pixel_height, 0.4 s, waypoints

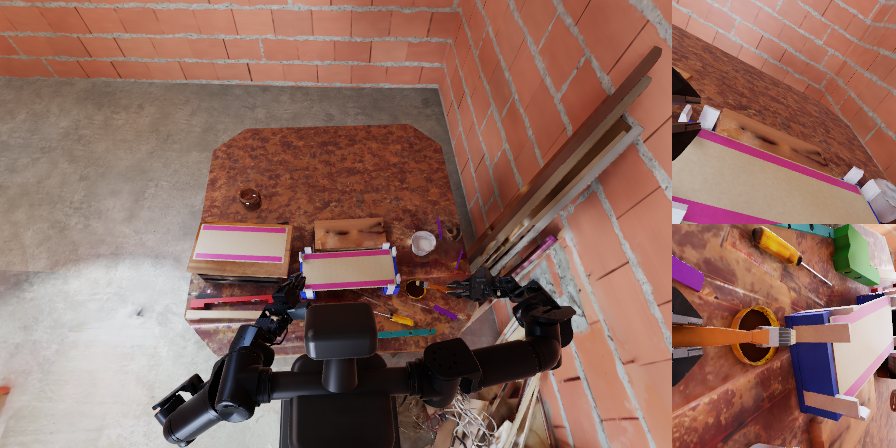R 415 1271 442, -80 58 16, 20 0 98, 17. L -135 1156 446, 36 32 88, 43 78 -46, 14. Camera 1328, -1 87 50, 100 1 0

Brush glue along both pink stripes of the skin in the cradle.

R449293027499500500483 L299278172499499500501
